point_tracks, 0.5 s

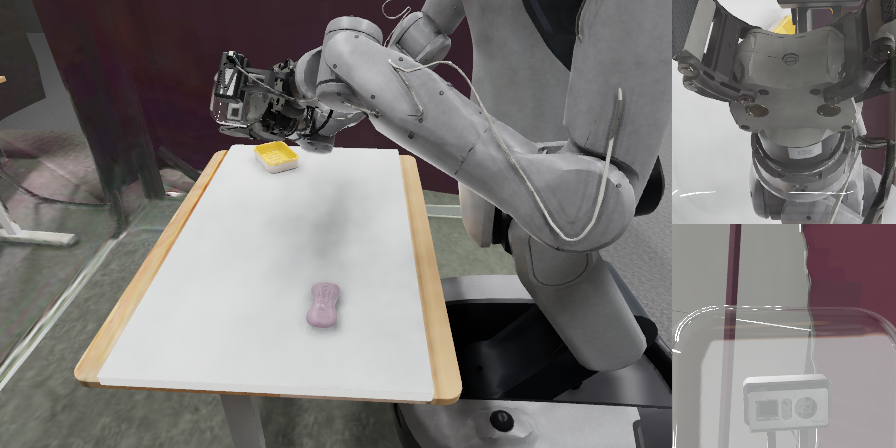R -197 -224 746, -66 -6 -75, -15 99 6, 103. L -126 -215 746, -58 -4 81, 15 -99 6, 106. Camera 544, 0 -81 -58
0: (277.2, 115.5, 0.836)
1: (230.7, 63.8, 0.743)
2: (221.3, 132.8, 0.750)
10: (300.3, 88.3, 0.648)
11: (271.5, 69.5, 0.750)
12: (259.9, 137.8, 0.741)

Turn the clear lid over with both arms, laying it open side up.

0: (275.3, 122.8, 0.832)
1: (229.8, 70.9, 0.754)
2: (218.5, 120.5, 0.738)
10: (299.4, 74.3, 0.651)
11: (270.0, 79.0, 0.759)
12: (258.0, 125.3, 0.732)
